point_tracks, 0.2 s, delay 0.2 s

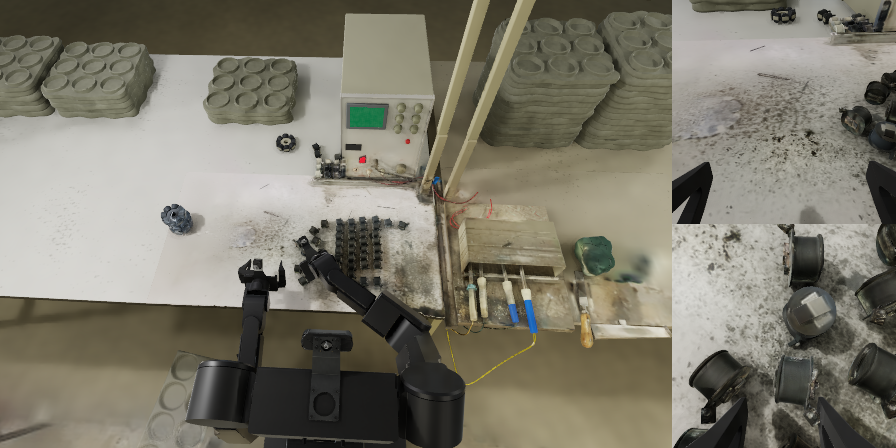R -85 142 1355, -29 9 95, 82 -49 30, 43. L -231 130 1297, 3 -64 77, 100 4 -1, 99. Camera 1268, -1 -52 -86
0: (320.0, 265.6, 1.241)
1: (303.5, 270.0, 1.346)
2: (318.8, 260.6, 1.365)
10: (259.1, 291.7, 1.205)
11: (283.7, 264.2, 1.296)
12: (247.7, 262.8, 1.298)

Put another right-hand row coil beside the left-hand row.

0: (347.3, 246.0, 1.213)
1: (330.9, 247.9, 1.322)
2: (341.1, 242.0, 1.333)
